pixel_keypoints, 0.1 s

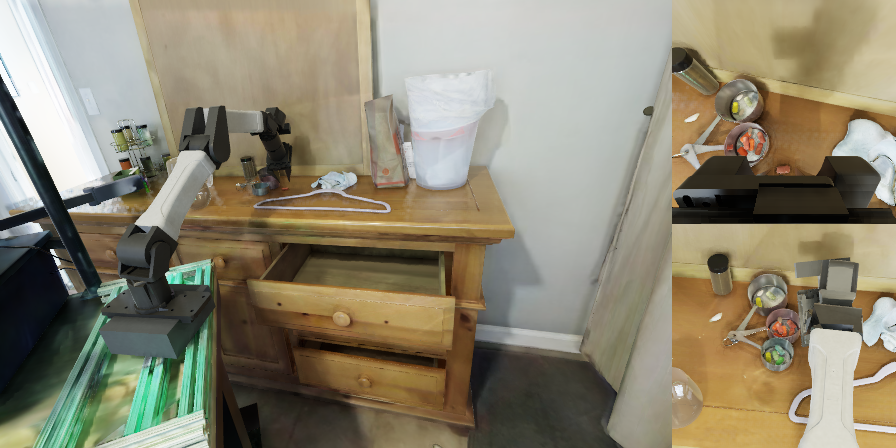R -183 -157 1146, 11 40 91, 99 -7 -9, 33. Camera 385, -10 -89 -44

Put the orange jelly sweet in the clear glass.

R440412510441442507456441509
